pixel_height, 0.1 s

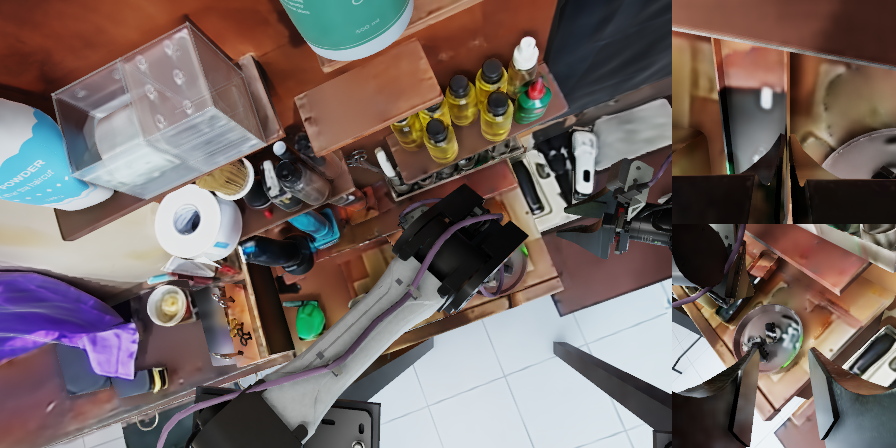R 132 894 130, -93 24 27, 33 32 89, 41. L -97 1035 89, -35 81 48, 86 8 50, 3. Camera 1070, -27 95 15, 96 27 0

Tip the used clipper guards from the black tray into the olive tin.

R568221176500500500499 L433258035500500500529
